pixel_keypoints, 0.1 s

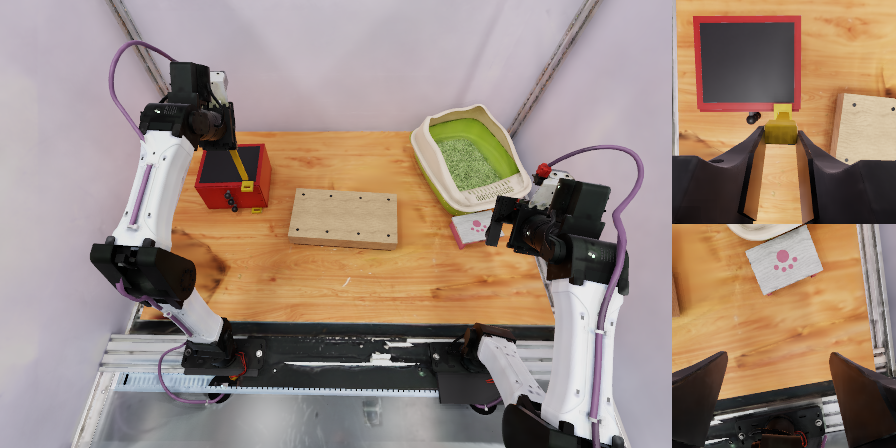R 375 24 673, 15 -23 96, 98 16 -12, 87. L -257 -194 761, 0 -26 97, 100 -2 -1, 26. Camera 854, -2 -50 -86

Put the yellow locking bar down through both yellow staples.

R701544500647511500703523499 L376388514399387513391387512
